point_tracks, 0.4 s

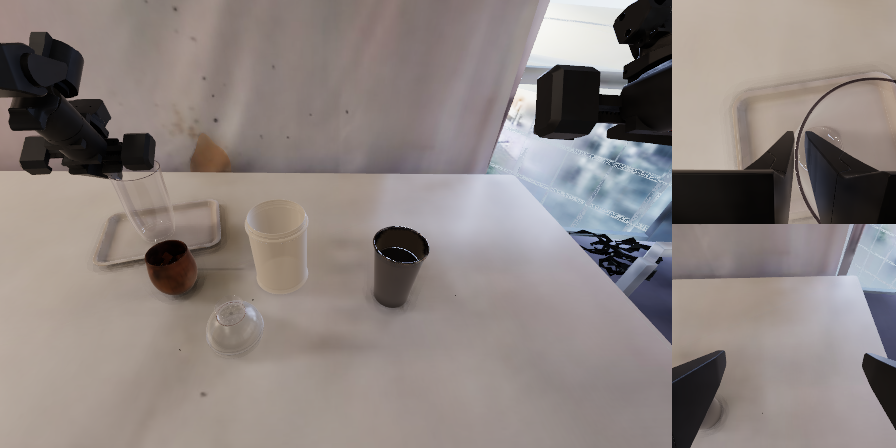R 283 -109 372, -3 -1 100, 100 5 3, 86. L -409 -90 590, -11 35 93, 99 -7 15, 5. Camera 461, 3 -78 -63
0: (700.2, 86.8, 0.252)
1: (534.8, 127.6, 0.370)
2: (623.3, 132.7, 0.374)
10: (72.0, 135.5, 0.479)
11: (121.7, 174.7, 0.592)
12: (107.1, 175.4, 0.588)

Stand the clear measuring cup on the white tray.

10: (73.9, 139.6, 0.482)
11: (121.6, 178.0, 0.595)
12: (109.9, 178.6, 0.592)
